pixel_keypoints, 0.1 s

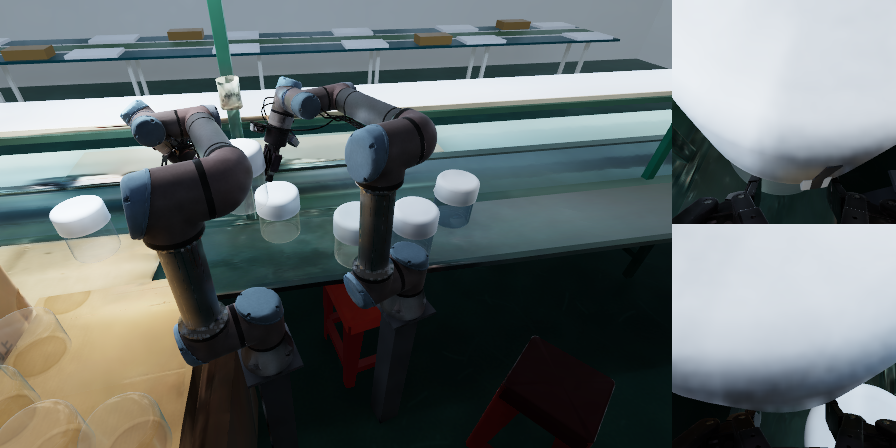R -235 -162 1271, -29 90 32, -37 -42 83, 61. L -391 -125 1206, 52 60 60, 38 47 -80, 60. Camera 969, 0 -79 -61

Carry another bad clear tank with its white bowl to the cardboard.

R432382499426438502422428495 L343407497374455494371438501
